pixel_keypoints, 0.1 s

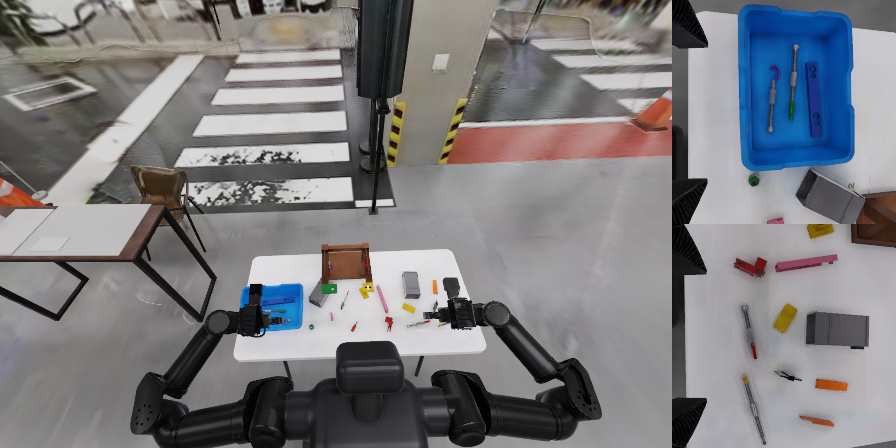R 417 375 1113, 2 35 94, 100 -2 -1, 100. L -281 401 1119, 3 35 94, 100 -4 -1, 104. Camera 1376, -3 -65 -76

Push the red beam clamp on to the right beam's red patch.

R612635520592636518611638516 L424645500
